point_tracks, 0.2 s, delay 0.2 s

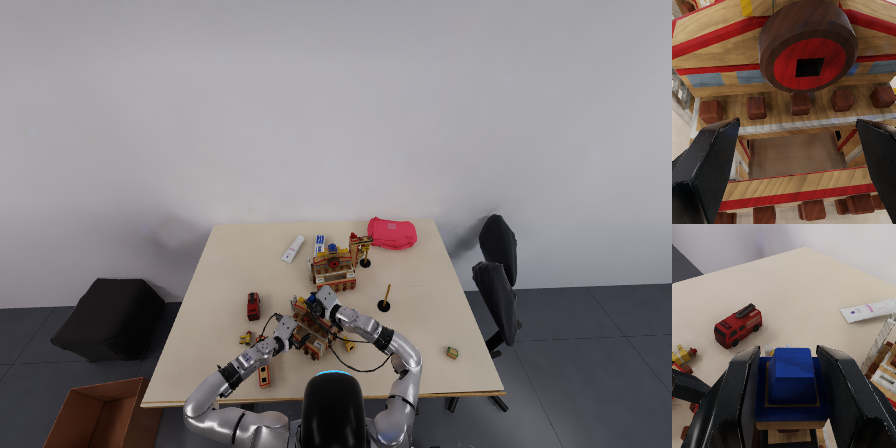R -86 244 867, -79 -23 56, 57 -60 56, 31. L -118 356 896, 56 -12 82, 77 45 -46, 66. Camera 1004, 1 -70 -72
0: (338.9, 313.7, 0.799)
1: (304.8, 304.2, 0.852)
2: (314.5, 292.5, 0.881)
10: (274.7, 346.4, 0.798)
11: (310.3, 336.8, 0.877)
12: (292.5, 320.8, 0.916)

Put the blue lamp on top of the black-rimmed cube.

0: (340.3, 313.8, 0.805)
1: (308.7, 302.0, 0.864)
2: (312.3, 297.3, 0.876)
10: (273.1, 345.5, 0.800)
11: (307.8, 334.8, 0.883)
12: (289.0, 319.3, 0.919)
